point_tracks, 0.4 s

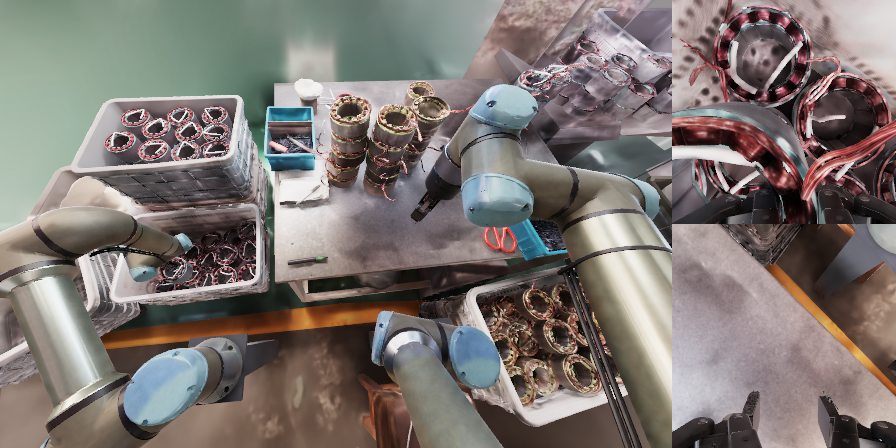R 226 -35 597, -5 42 91, -65 68 -35, 48. L -830 206 1144, -5 43 90, -73 -63 26, 23. Camera 1496, 5 -43 -90
0: (442.3, 184.8, 0.489)
1: (427.3, 202.9, 0.609)
2: (414.2, 219.5, 0.586)
10: (157.7, 257.4, 1.036)
11: (170.9, 261.6, 1.150)
12: (175.5, 267.3, 1.139)

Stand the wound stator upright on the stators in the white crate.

0: (442.3, 184.9, 0.489)
1: (427.5, 202.8, 0.609)
2: (414.1, 219.7, 0.586)
10: (160.2, 258.2, 1.054)
11: (174.2, 263.7, 1.164)
12: (176.3, 266.3, 1.159)
